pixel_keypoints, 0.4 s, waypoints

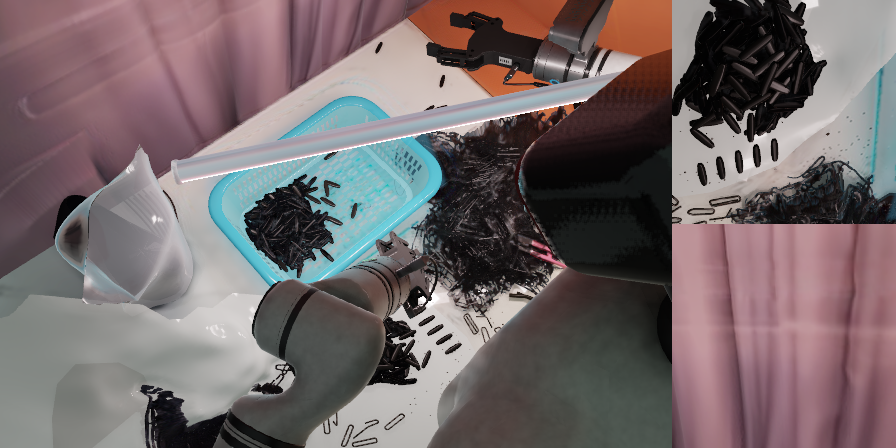R 161 -271 844, -81 -37 47, 55 -74 38, 62. L 97 48 726, 35 -9 93, -49 -87 10, 13. Camera 789, 0 -43 -90

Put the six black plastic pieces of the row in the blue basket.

L586682564613653549626681540
